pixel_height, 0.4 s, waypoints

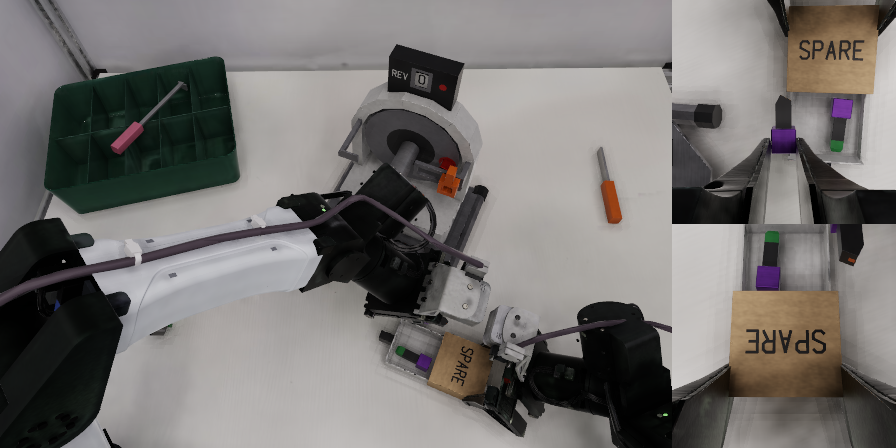R 152 680 160, -77 54 34, 40 0 92, 72. L 79 625 227, 66 73 -18, -37 10 -92, 16. Camera 703, -5 86 50, 100 5 0

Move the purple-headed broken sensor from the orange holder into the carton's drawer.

R478374023500500500489 L424319078496504499484
